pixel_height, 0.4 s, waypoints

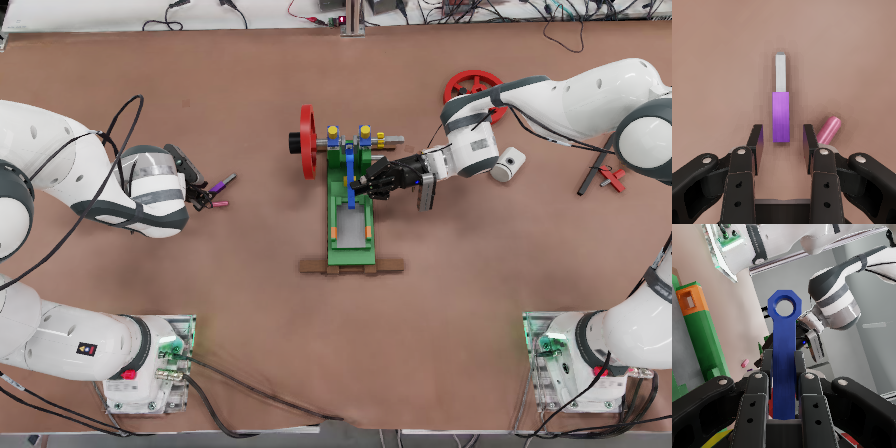R 23 897 405, -95 -6 -32, -4 -95 31, 18. L -378 1001 448, 34 88 35, 67 4 -75, 35. Camera 1042, -3 94 33, 100 3 0

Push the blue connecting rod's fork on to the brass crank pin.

R355182141500500500482 L207190041500500500499
